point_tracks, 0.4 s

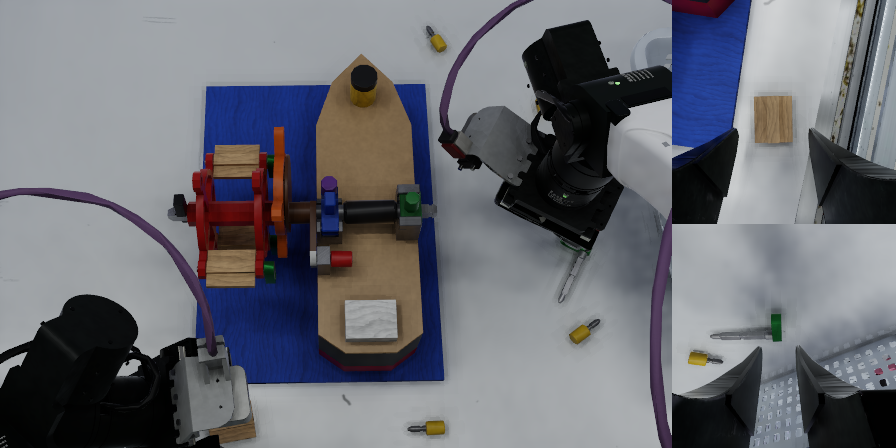R 242 3 874, -1 29 96, 47 -84 26, 28. L -113 180 797, 75 12 66, 17 92 -36, 55. Camera 860, 1 -37 -93
0: (612.0, 188.3, 0.759)
1: (564.7, 246.6, 0.868)
2: (583.7, 207.0, 0.881)
10: (93.2, 422.0, 0.718)
11: (218.7, 458.9, 0.783)
12: (209.0, 378.1, 0.810)

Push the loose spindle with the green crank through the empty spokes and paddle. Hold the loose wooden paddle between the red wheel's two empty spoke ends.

0: (602.0, 192.2, 0.775)
1: (558.3, 252.1, 0.883)
2: (576.5, 213.0, 0.896)
10: (102.4, 421.5, 0.731)
11: (224.9, 455.9, 0.796)
12: (215.7, 381.2, 0.822)
